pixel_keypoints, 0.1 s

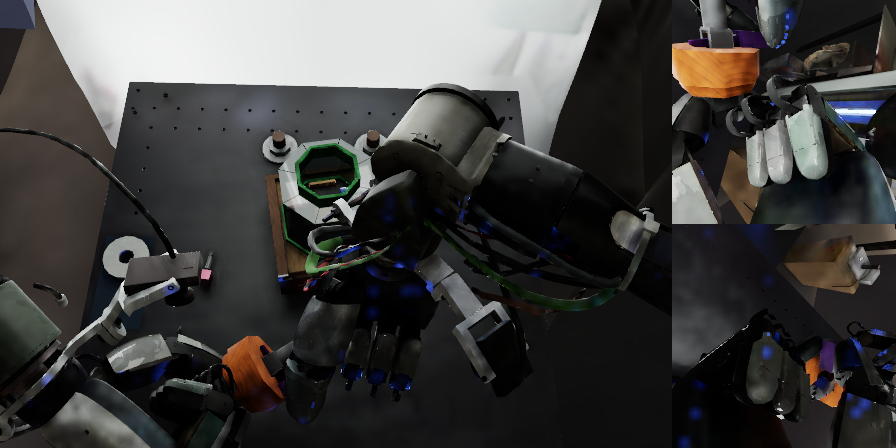R -24 143 545, -82 56 11, -23 -15 -96, 12, tips 41 89 64, 42 50 69, 23 74 2, 36 73 -13, 47 71 -29. L -91 140 562, 39 11 91, 50 81 -31, 24, tips 34 -95 76, 32 -43 79, 25 -73 17, 41 -70 5, 56 -67 -8. Camera 701, 0 -46 -89

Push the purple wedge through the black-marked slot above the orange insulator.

R594642499475760507461768493t500500500i500500500 L294788498397773505387741492t500500500i500501500
